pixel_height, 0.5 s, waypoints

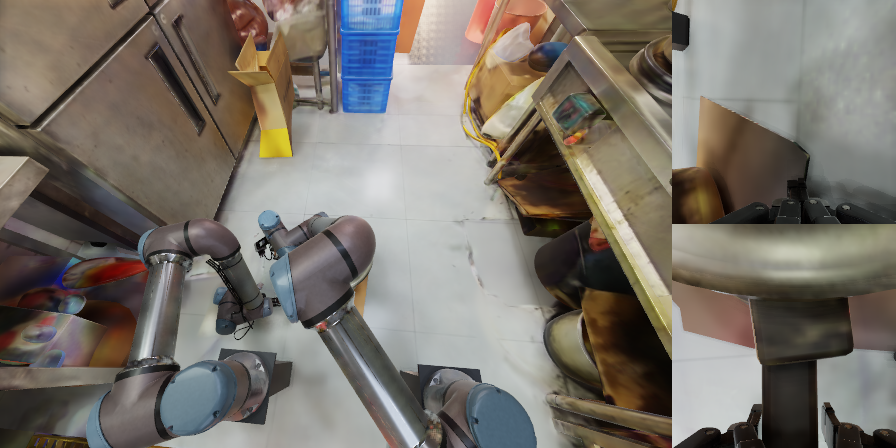R -278 1022 415, -6 100 1, -15 0 -99, 50. L -288 1201 214, 79 61 -1, -61 79 0, 1. Camera 1217, -3 88 48, 100 3 0

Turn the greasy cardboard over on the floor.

R279252194500500500462 L286304016500500500499
